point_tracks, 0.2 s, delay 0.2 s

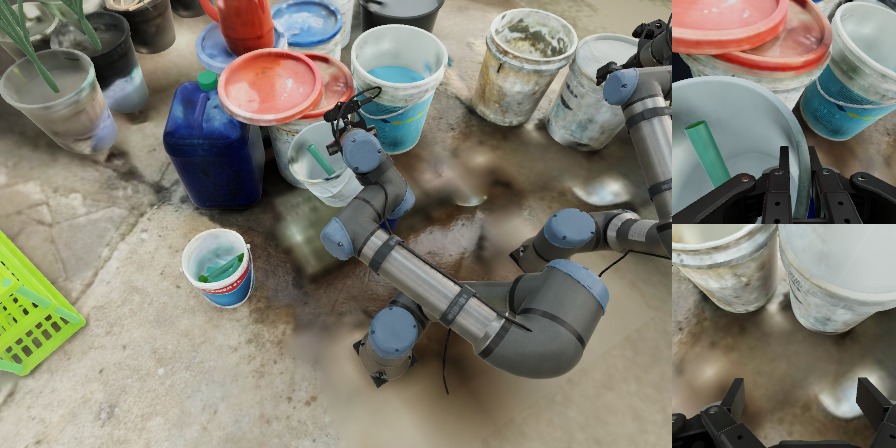R 799 -399 1198, 8 6 100, 98 17 -9, 87. L 36 -227 1094, -5 -30 95, 92 -38 -7, 15. Camera 1249, 0 -52 -85
0: (641.3, 66.9, 1.079)
1: (594.9, 82.3, 1.203)
2: (633.7, 87.6, 1.193)
10: (353.8, 142.6, 0.980)
11: (355.8, 134.8, 1.093)
12: (343.5, 140.1, 1.095)

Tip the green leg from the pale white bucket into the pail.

0: (641.2, 66.8, 1.079)
1: (594.8, 82.2, 1.203)
2: (633.7, 87.5, 1.193)
10: (295.3, 147.7, 0.957)
11: (287.3, 142.4, 1.068)
12: (282.1, 148.3, 1.067)
